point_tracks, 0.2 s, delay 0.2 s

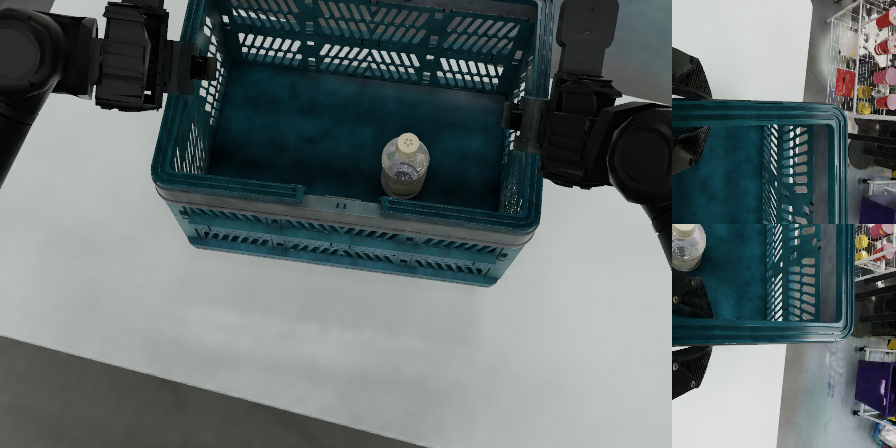R 237 -128 949, 8 -21 98, 99 13 -5, 20. L -181 -197 982, 6 -19 98, 99 13 -4, 19. Camera 1153, 0 -33 -94
0: (555.0, 124.9, 0.832)
1: (519.1, 114.1, 0.950)
2: (552.8, 118.2, 0.948)
10: (161.2, 63.0, 0.864)
11: (203.9, 65.4, 0.981)
12: (172.9, 61.5, 0.983)

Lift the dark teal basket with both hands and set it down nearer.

0: (557.2, 122.2, 0.828)
1: (529.2, 111.5, 0.945)
2: (546.2, 113.7, 0.944)
10: (160.5, 58.1, 0.859)
11: (196.6, 58.8, 0.976)
12: (180.5, 56.9, 0.977)
